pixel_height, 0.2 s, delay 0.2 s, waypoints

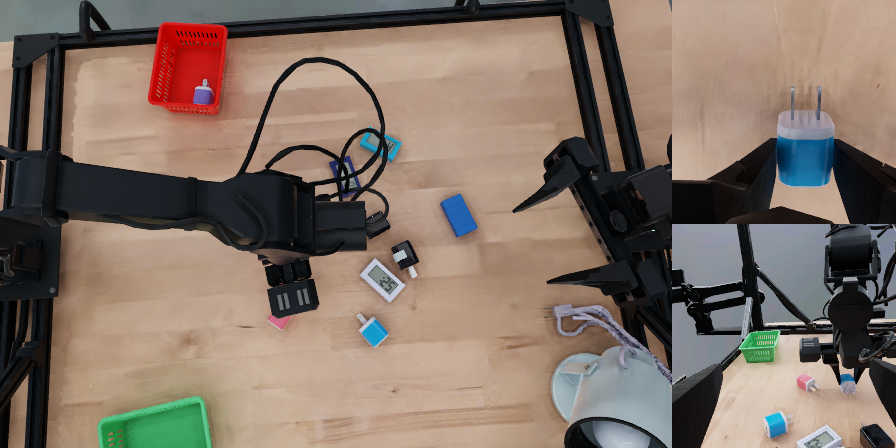R 220 502 88, -94 -2 -33, -33 8 94, 80. L -76 686 104, -3 100 -1, 23 0 -97, 28. Camera 722, 0 98 21, 100 0 0

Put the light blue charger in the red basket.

R540242220 L285252049500500499472
